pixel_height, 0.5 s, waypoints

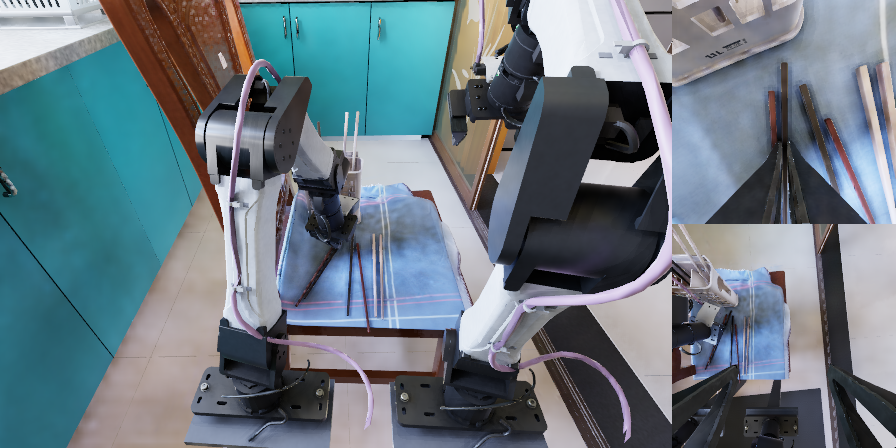R 227 233 504, 4 87 49, 100 -1 -6, 90. L -20 538 611, 11 96 26, 91 1 -41, 5. Camera 556, -3 62 79, 100 4 0

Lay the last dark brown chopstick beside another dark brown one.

R487137323 L336231064498502500495
